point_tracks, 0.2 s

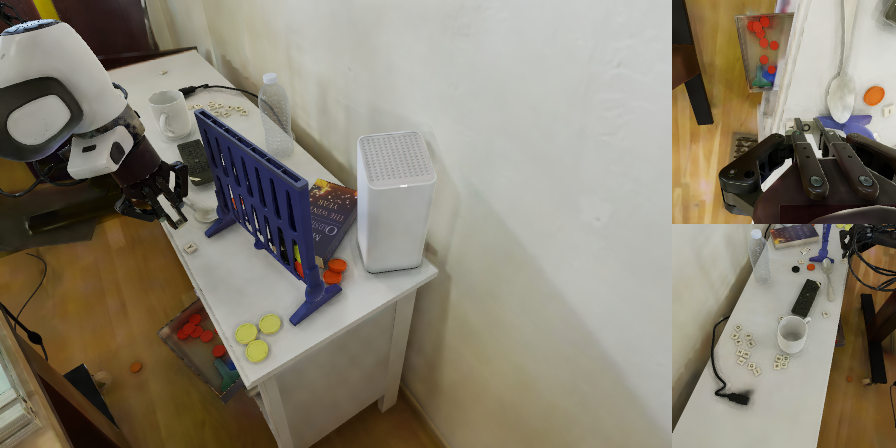R -286 -9 746, 24 67 70, 67 -63 38, 17. Camera 556, -3 -72 -69
0: (137.8, 167.4, 0.662)
1: (167.5, 225.5, 0.739)
2: (184.6, 212.3, 0.753)

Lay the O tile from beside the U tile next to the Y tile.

0: (139.4, 179.1, 0.638)
1: (172.6, 235.5, 0.717)
2: (182.0, 228.2, 0.725)
